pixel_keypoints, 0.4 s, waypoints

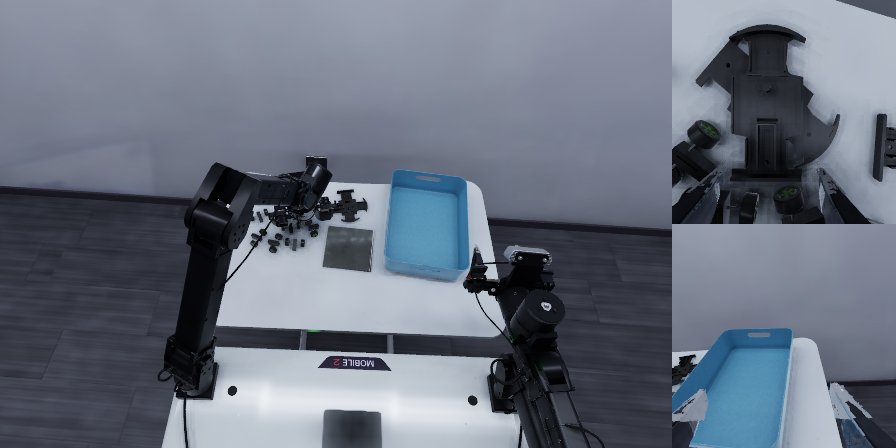R 330 62 835, -1 -74 68, 99 7 9, 88. L -89 -21 1099, -9 15 99, 98 -15 11, 61. Camera 938, 1 -54 -84

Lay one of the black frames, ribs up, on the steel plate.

L468478503478488501457492503
